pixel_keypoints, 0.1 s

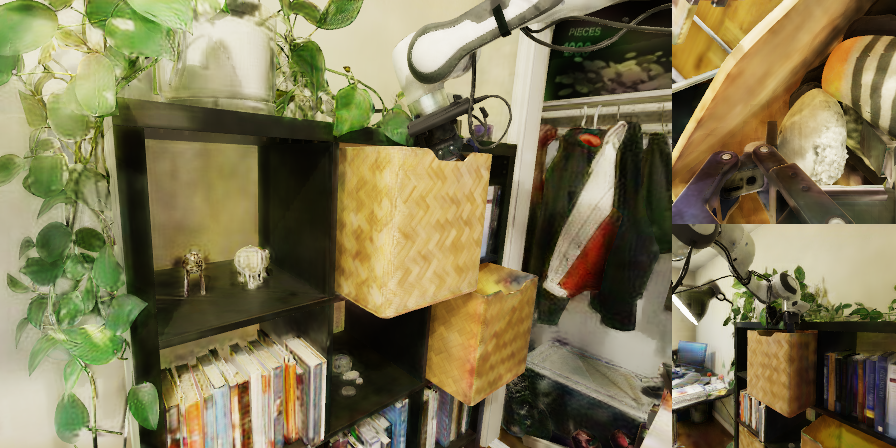R 289 -89 781, 39 91 11, -88 34 33, 63. Camera 646, 3 -98 -18

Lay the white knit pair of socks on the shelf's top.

R606375502639438506607455503
